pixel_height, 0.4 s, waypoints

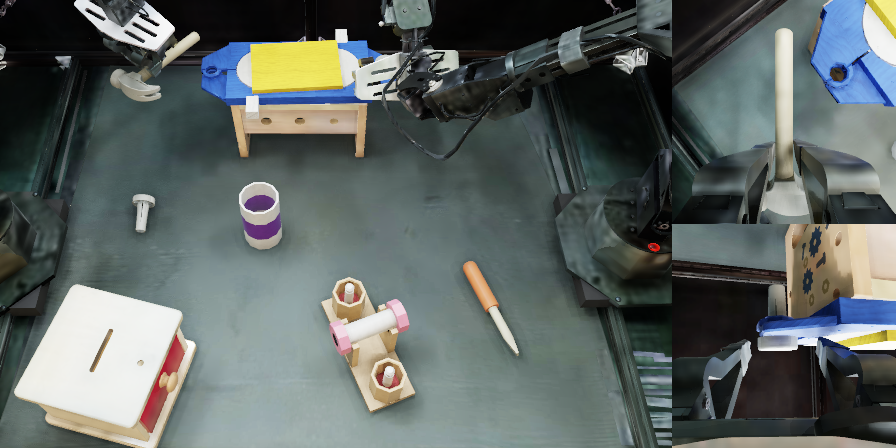R 86 701 757, -26 48 84, -96 -2 -28, 54. L -264 684 726, 14 97 22, 82 1 -57, 15. Camera 857, 2 84 55, 100 -2 0

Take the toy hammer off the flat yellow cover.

R384063157500500500501 L142093120501481500485
